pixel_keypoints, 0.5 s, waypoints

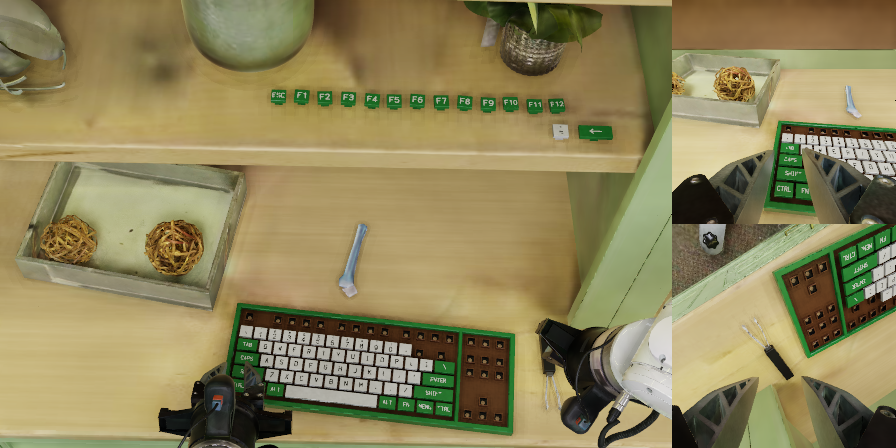R 278 162 1176, -13 16 98, -83 -56 -2, 37. L -120 177 1179, 1 -50 87, 100 3 0, 22. Camera 1196, 2 -53 -85

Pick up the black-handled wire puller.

R738647585736675574696674575 L386822500412718500380718499
